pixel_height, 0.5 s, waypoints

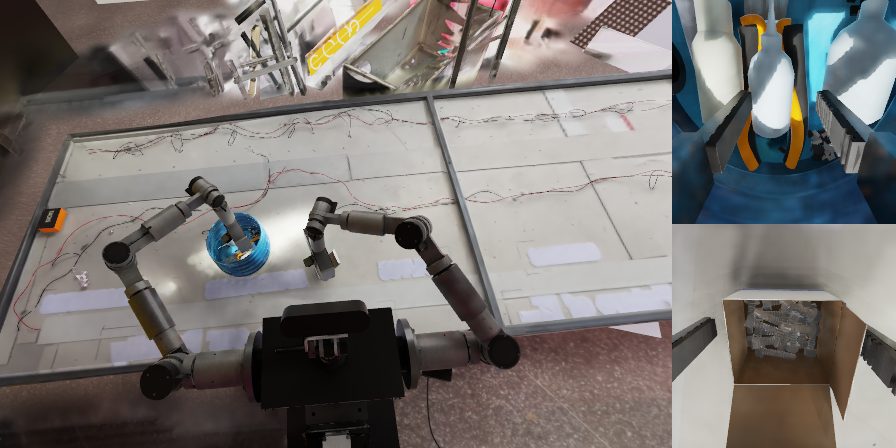R -77 1140 424, 0 100 0, -39 0 92, 82. L -361 1135 516, 0 100 0, -56 0 83, 41. Camera 1174, -2 89 46, 100 2 0

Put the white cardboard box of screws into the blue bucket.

R321264071500500500501 L242240074500502499501
